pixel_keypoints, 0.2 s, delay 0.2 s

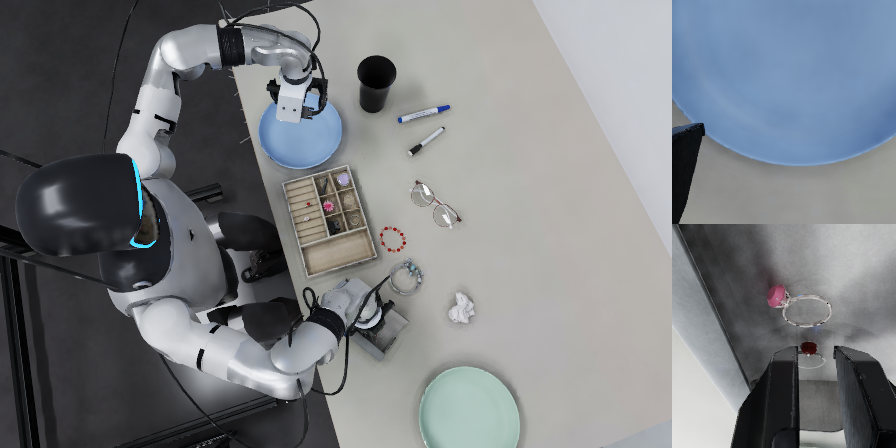R 79 220 867, 25 55 80, 70 -67 25, 14. L -76 -253 897, -1 26 97, -99 -16 3, 83. Camera 913, 0 -26 -97

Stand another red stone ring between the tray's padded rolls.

R527629507534670507543656505 L460271500439317500489328500
